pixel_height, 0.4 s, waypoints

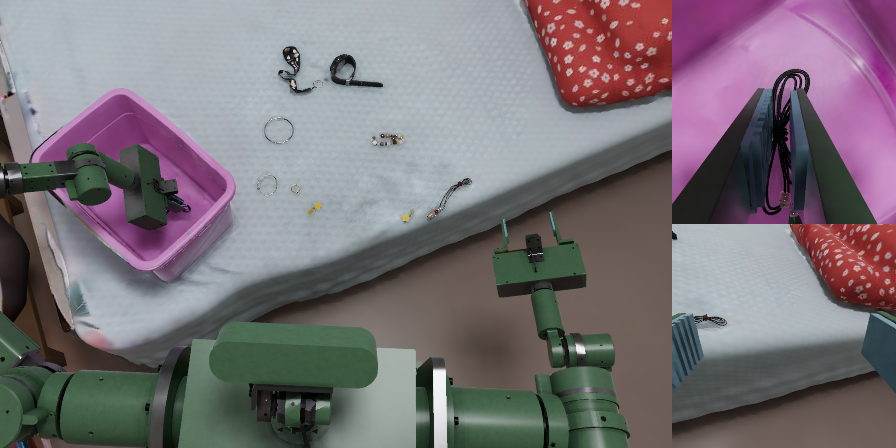R 396 1079 421, 6 33 94, 95 -31 5, 86. L -325 1171 496, 34 94 8, 22 0 -97, 9. Camera 1237, 1 93 36, 100 -2 0

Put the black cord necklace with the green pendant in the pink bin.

R528224158500500500500 L183212023500499499496
